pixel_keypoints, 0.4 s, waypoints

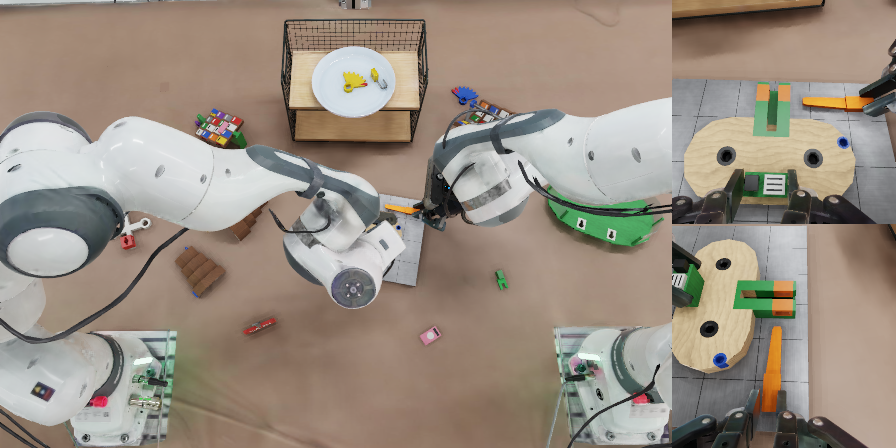R 195 -32 1098, -47 20 86, 17 -94 31, 15. L 64 31 1060, 10 -21 97, 99 13 -7, 35. Camera 1065, -3 -32 -95

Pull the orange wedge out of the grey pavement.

R617461502582486504583474500 L526542500532521501524520499
